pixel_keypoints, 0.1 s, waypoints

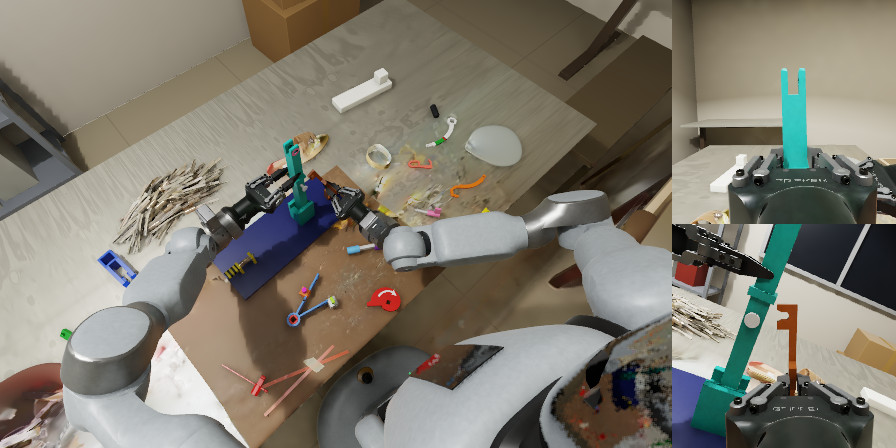R -27 -108 952, -61 -58 54, 66 -75 -6, 9. L -104 -127 852, 72 -64 26, 69 65 -32, 28. Camera 960, 0 -44 -90

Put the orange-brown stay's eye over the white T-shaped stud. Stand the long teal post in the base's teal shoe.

R515481501486448501491439501 L419469500463430503453416499
